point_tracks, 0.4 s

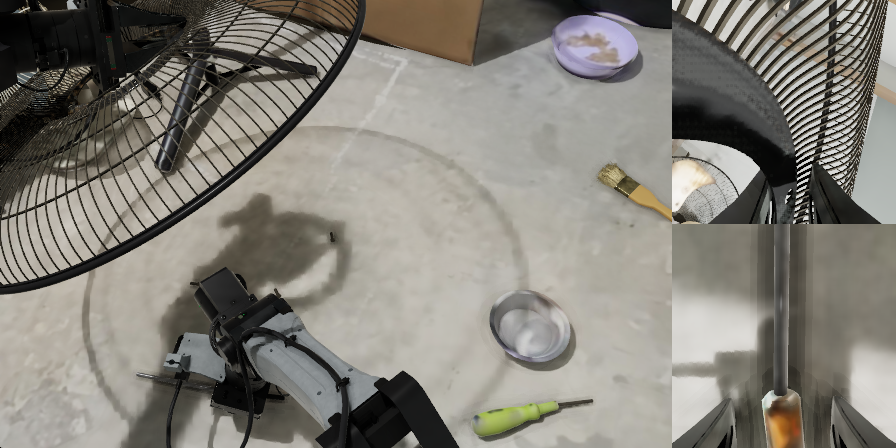R -139 237 890, -28 53 80, 17 -80 58, 48. L -178 -211 689, 87 -22 43, 0 -90 -44, 20. Camera 879, 0 -57 -82
0: (251.8, 362.5, 0.793)
1: (230.8, 415.7, 0.870)
2: (243.5, 369.9, 0.910)
10: (56.0, 40.5, 0.637)
11: (171.1, 11.7, 0.680)
12: (175.3, 49.4, 0.698)

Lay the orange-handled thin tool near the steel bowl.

0: (253.4, 364.7, 0.802)
1: (237.8, 402.3, 0.892)
2: (243.0, 385.2, 0.907)
10: (56.1, 40.5, 0.637)
11: (172.3, 21.3, 0.685)
12: (174.3, 40.2, 0.694)
